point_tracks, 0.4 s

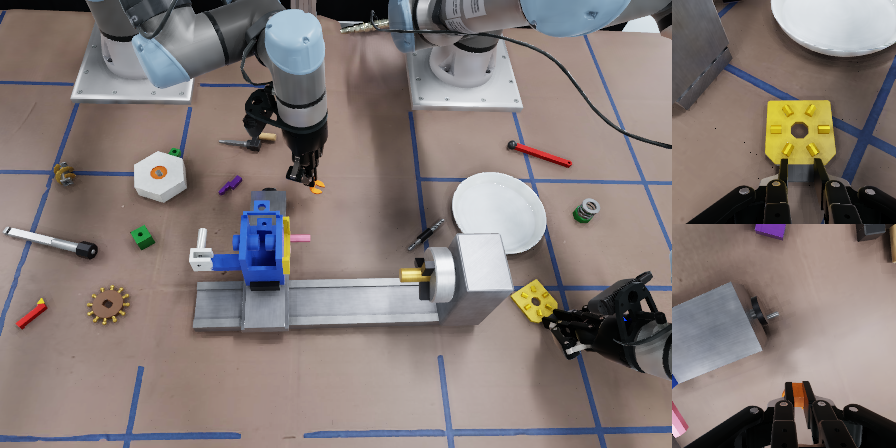R -48 -85 879, 2 52 85, 34 -81 49, 12. L 379 165 823, -35 -3 94, 85 -43 30, 23. Camera 792, 5 -49 -87
0: (305.2, 133.8, 0.777)
1: (306.6, 184.7, 0.871)
2: (313.0, 171.5, 0.887)
10: (617.4, 337.0, 0.710)
11: (563.8, 313.3, 0.829)
12: (545.9, 325.7, 0.816)

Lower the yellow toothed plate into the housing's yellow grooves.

0: (318.5, 139.6, 0.789)
1: (318.9, 187.0, 0.886)
2: (323.2, 178.9, 0.896)
10: (617.2, 337.1, 0.710)
11: (559.1, 316.5, 0.826)
12: (550.6, 322.4, 0.820)
